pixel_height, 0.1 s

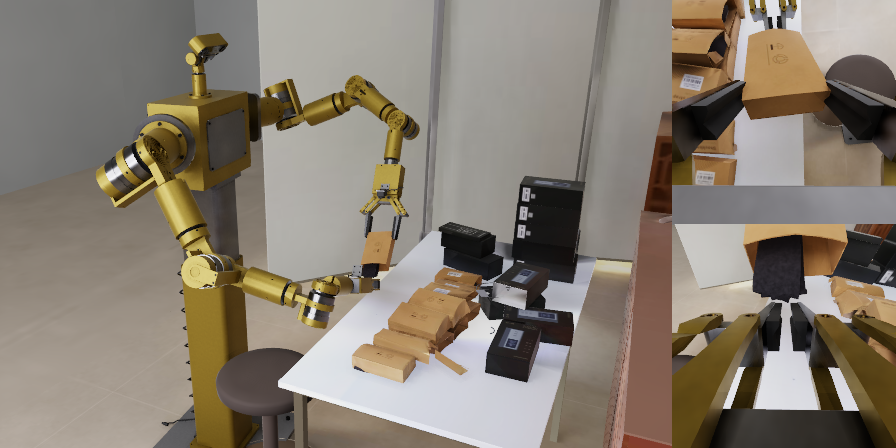R 105 801 1691, 35 38 85, 94 -14 -32, 9. L 133 702 1804, -15 85 -51, -89 10 44, 76. Camera 879, 0 34 94, 100 0 0

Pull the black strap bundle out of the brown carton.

R372284078500500500499 L382241162487502505493
